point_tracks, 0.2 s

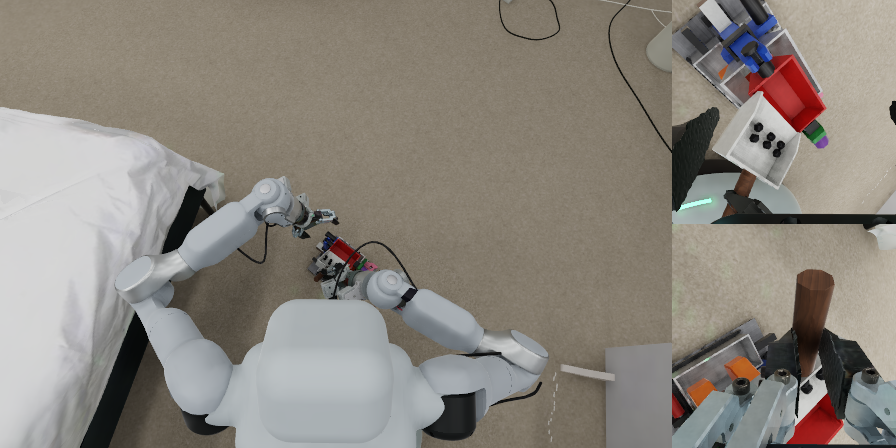R -43 154 1251, -58 -4 82, -29 -92 -25, 16. L -36 22 1251, 43 29 85, 87 -40 -30, 101. Camera 1495, 0 -34 -94
0: (345.3, 279.4, 1.153)
1: (324.0, 278.8, 1.256)
2: (320.5, 268.4, 1.247)
10: (305.1, 219.3, 1.149)
11: (341.2, 223.2, 1.233)
12: (307.8, 238.5, 1.269)

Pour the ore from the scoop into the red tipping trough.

0: (351.4, 271.7, 1.152)
1: (326.7, 271.5, 1.248)
2: (325.1, 265.3, 1.244)
10: (305.1, 219.3, 1.149)
11: (341.3, 223.2, 1.233)
12: (307.8, 238.6, 1.269)
